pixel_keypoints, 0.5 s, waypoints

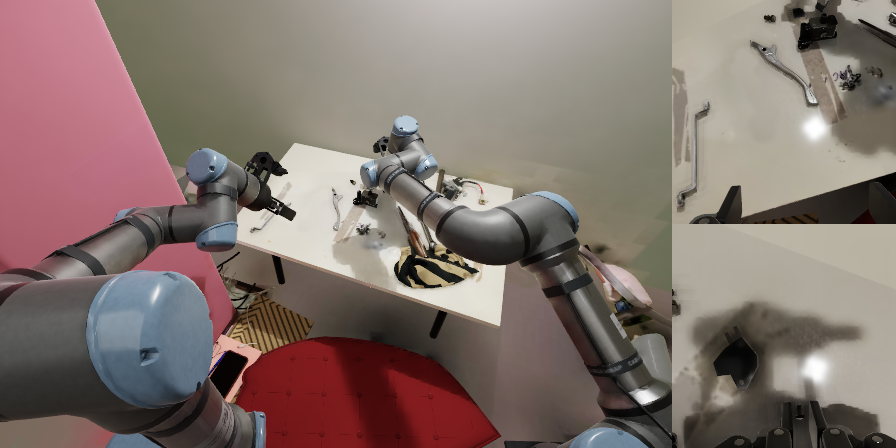R 186 -133 1323, -6 51 86, 94 -26 22, 15. L -148 -39 968, 34 23 91, 80 43 -41, 87. Camera 911, -2 -67 -74

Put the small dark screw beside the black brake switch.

R560388443546423448559419450 L422459500462492498431466502
